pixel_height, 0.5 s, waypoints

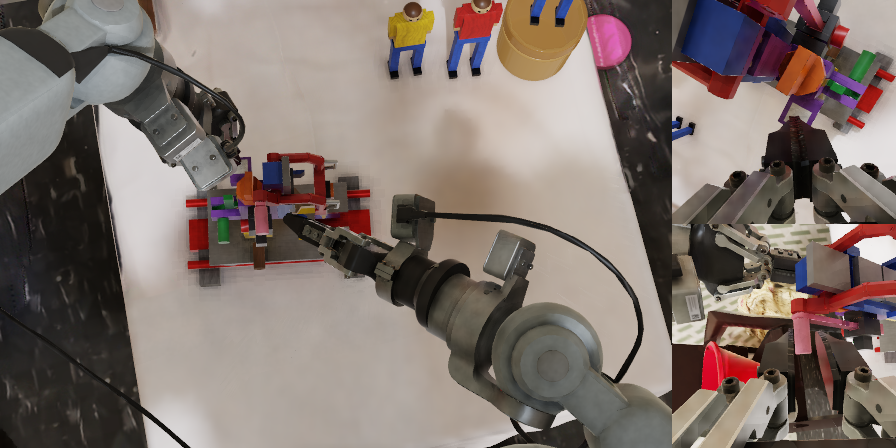R -39 1070 267, -75 45 48, 53 85 5, 18. L -110 1135 355, 30 95 -2, -80 24 -55, 0. Camera 1359, 0 97 24, 100 0 0

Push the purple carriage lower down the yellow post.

R297223288500500500499 L240157217497499505500
